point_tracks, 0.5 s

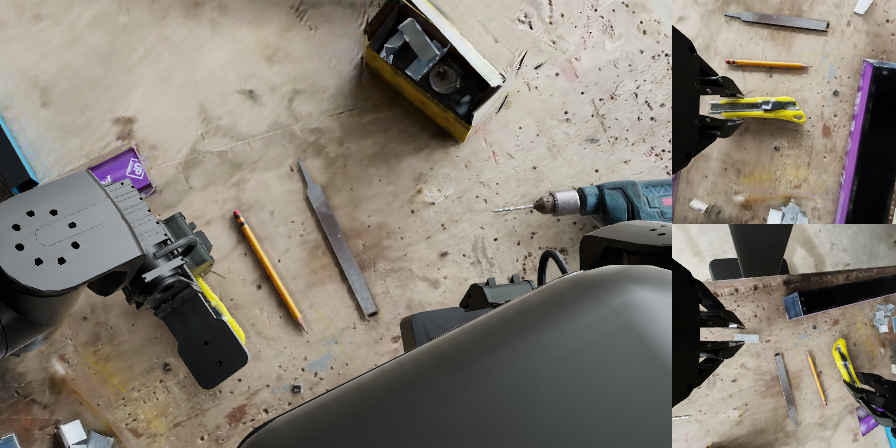R 125 117 845, -34 23 91, -17 -97 18, 18. L -163 54 876, 0 18 98, -82 57 -11, 32. Camera 898, 0 -19 -98
0: (524.2, 325.5, 0.736)
1: (463.5, 357.9, 0.842)
2: (456.3, 320.7, 0.849)
10: (156.0, 259.4, 0.758)
11: (159.5, 289.9, 0.873)
12: (200.9, 261.7, 0.879)

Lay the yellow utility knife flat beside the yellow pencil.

0: (519.2, 326.4, 0.758)
1: (458.6, 350.0, 0.866)
2: (454.8, 330.8, 0.869)
10: (158.3, 264.0, 0.768)
11: (155.1, 297.8, 0.882)
12: (208.6, 261.6, 0.889)
